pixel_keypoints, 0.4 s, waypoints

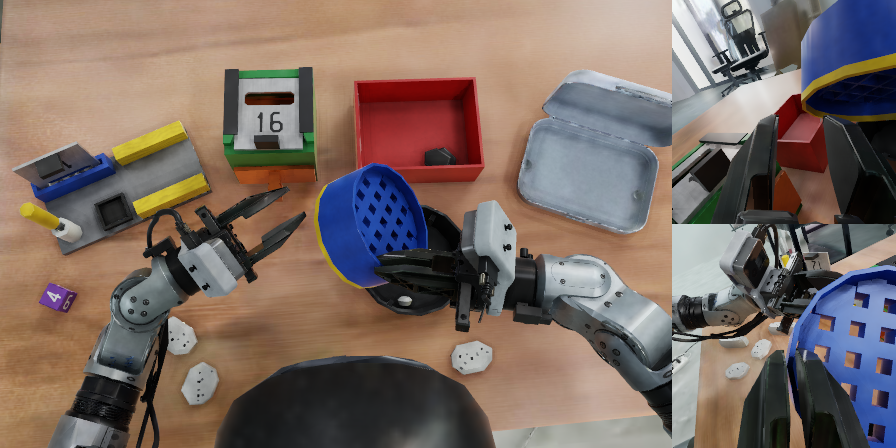R 48 40 536, -98 -12 17, 20 -79 58, 5. L -48 -17 583, 85 -53 5, 51 83 22, 25. Camera 689, 0 -25 -97

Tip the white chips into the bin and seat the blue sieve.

R679597500547581493549555489 L361559499472494498452444499
